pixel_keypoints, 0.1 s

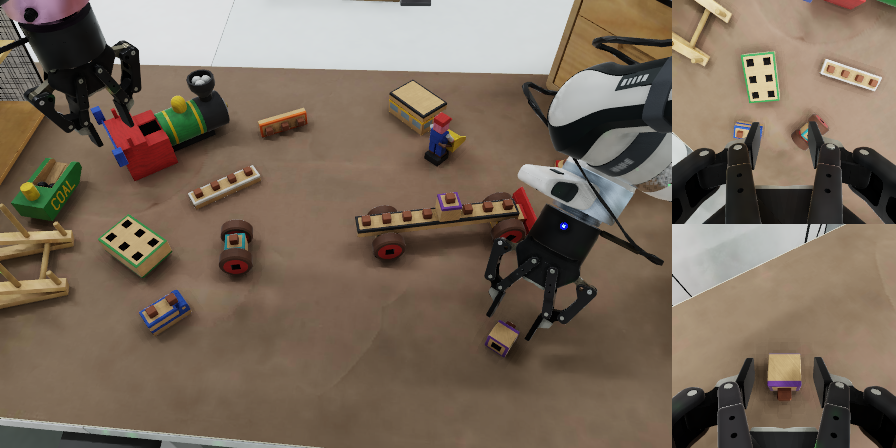R 237 132 708, -42 88 24, -77 -48 42, 53. L -294 -125 683, 3 62 79, 67 -60 44, 45. Camera 703, -4 -61 -79

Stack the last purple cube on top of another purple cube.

R715544520697680518646633520 L237236500297339499257376502
